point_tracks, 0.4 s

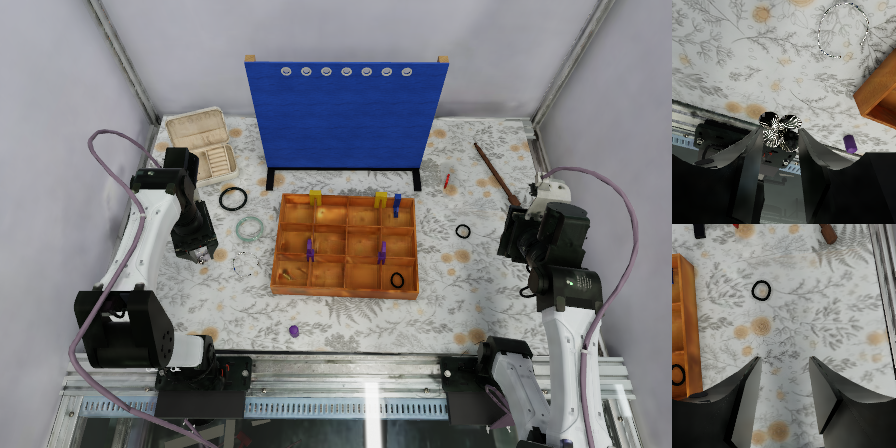R 359 27 860, 11 -39 91, 99 13 -6, 41. L -285 63 909, -8 39 92, 93 -31 21, 30. Camera 981, 0 -50 -87
0: (533.4, 266.4, 0.750)
1: (499.3, 235.6, 0.861)
2: (529.9, 239.5, 0.858)
10: (188.7, 232.7, 0.799)
11: (213.9, 249.8, 0.915)
12: (190.4, 257.3, 0.904)

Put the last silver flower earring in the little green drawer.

0: (533.3, 266.4, 0.750)
1: (499.3, 235.5, 0.861)
2: (529.8, 239.5, 0.858)
10: (159.3, 221.0, 0.805)
11: (191.5, 238.3, 0.920)
12: (169.6, 241.6, 0.917)
